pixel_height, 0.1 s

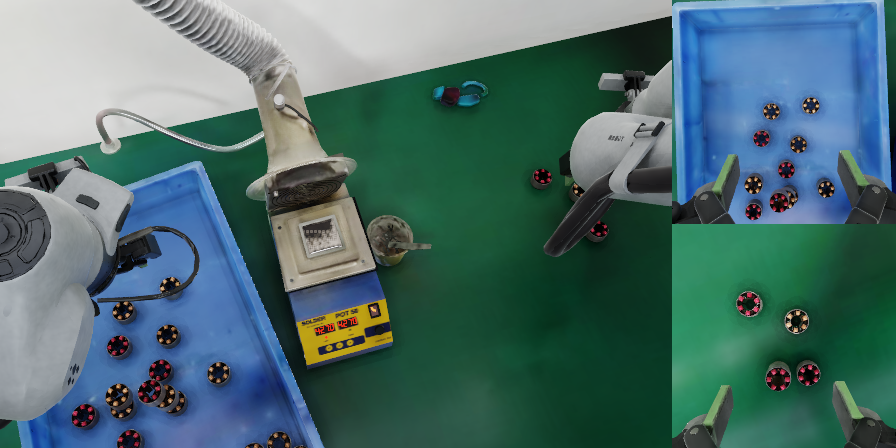R 417 767 535, 2 97 24, 100 -1 -5, 89. L -293 672 325, -17 92 36, 90 0 43, 88. Camera 893, 0 86 51, 100 0 0

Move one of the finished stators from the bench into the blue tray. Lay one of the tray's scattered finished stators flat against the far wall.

R585197088495487500472 L115305187493494496472
